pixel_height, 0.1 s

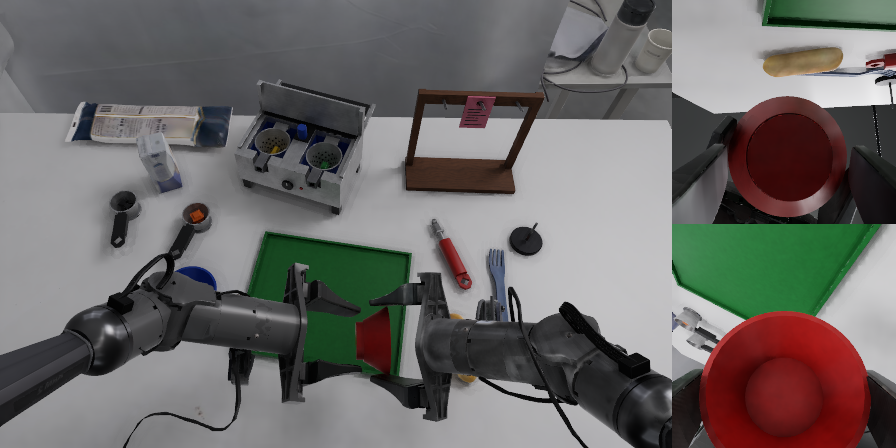R 58 597 212, -70 65 30, 1 42 -91, 83. L 13 594 213, 86 50 4, 0 -9 100, 63. Camera 722, 0 84 54, 100 0 0

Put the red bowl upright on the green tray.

R382340128500499502488 L337342132500503502501
